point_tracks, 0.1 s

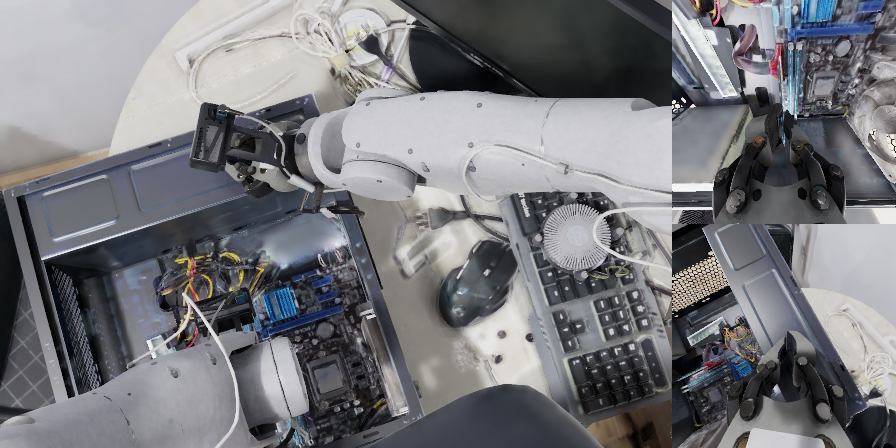R -128 -73 1115, -73 3 68, 16 -96 22, 0. L -85 206 1137, -2 20 98, 95 -29 8, 1. Camera 1277, 0 -22 -97
0: (299.5, 154.5, 1.033)
1: (226.8, 170.9, 1.112)
2: (229.9, 155.0, 1.117)
10: (260.0, 391.3, 1.019)
11: (274.2, 390.7, 1.138)
12: (257.9, 395.9, 1.136)

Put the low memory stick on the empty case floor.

0: (299.6, 154.4, 1.033)
1: (226.8, 170.8, 1.112)
2: (230.0, 155.0, 1.117)
10: (216.0, 383.7, 1.017)
11: (229.9, 384.4, 1.135)
12: (214.2, 390.1, 1.133)
